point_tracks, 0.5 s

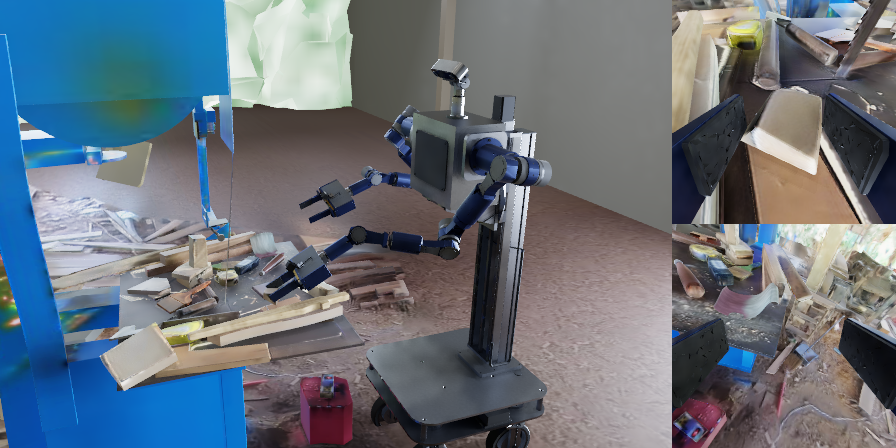R -110 -45 2299, -88 44 -17, -42 -58 70, 86. L -185 200 1749, -83 55 -5, -27 -34 90, 55. Camera 860, 0 -94 -34
0: (334.9, 199.0, 2.319)
1: (313.0, 220.3, 2.262)
2: (302.4, 204.8, 2.336)
10: (307.2, 269.1, 1.754)
11: (271.1, 286.2, 1.783)
12: (275.6, 297.3, 1.715)

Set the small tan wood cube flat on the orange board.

0: (325.4, 199.6, 2.274)
1: (306.4, 223.2, 2.223)
2: (295.5, 213.0, 2.271)
10: (306.7, 274.6, 1.762)
11: (272.0, 294.4, 1.773)
12: (274.0, 299.7, 1.741)
